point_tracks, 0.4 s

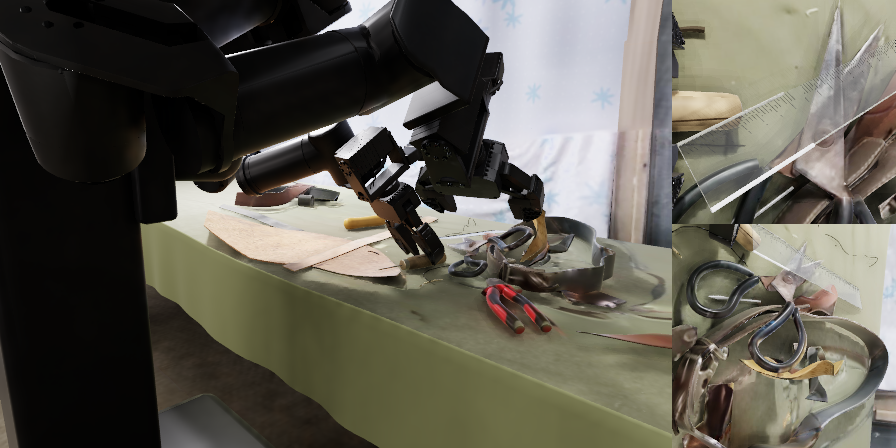R 216 -11 681, 41 41 81, 86 12 -50, 82. L 170 60 912, 49 74 46, 50 20 -85, 41. Camera 285, 0 -97 -23
0: (471.2, 175.4, 0.583)
1: (451.4, 212.3, 0.706)
2: (523.8, 220.5, 0.655)
10: (397.5, 208.0, 0.857)
11: (434.8, 259.4, 0.886)
12: (413.9, 251.4, 0.938)

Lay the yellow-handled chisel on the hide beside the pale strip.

10: (369.8, 178.1, 0.866)
11: (411.1, 229.9, 0.881)
12: (396.4, 222.8, 0.939)
